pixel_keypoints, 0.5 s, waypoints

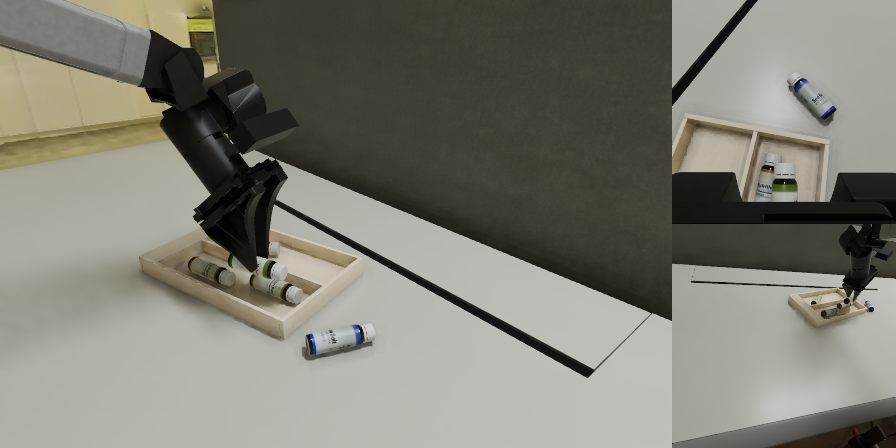R -104 44 571, 59 81 6, -41 36 -83, 20. Camera 349, -1 -90 -43

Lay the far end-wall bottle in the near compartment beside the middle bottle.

R361435491424543467408559487
